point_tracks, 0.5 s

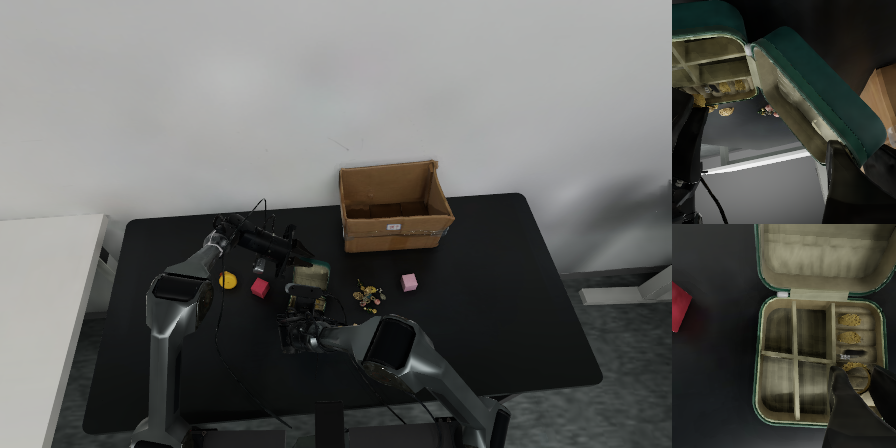R -63 238 1050, 11 6 99, 99 12 -11, 21. L -73 95 1064, 78 36 51, 17 -91 38, 18. Camera 1050, 1 -55 -83
0: (302.8, 325.0, 0.931)
1: (303.7, 315.0, 1.053)
2: (319.3, 317.4, 1.048)
10: (268.2, 245.0, 1.002)
11: (309.3, 253.5, 1.071)
12: (306.5, 267.2, 1.057)

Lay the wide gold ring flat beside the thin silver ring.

0: (304.2, 325.2, 0.934)
1: (305.7, 315.6, 1.055)
2: (319.9, 317.7, 1.051)
10: (268.2, 245.0, 1.002)
11: (309.3, 253.7, 1.071)
12: (306.6, 266.9, 1.057)
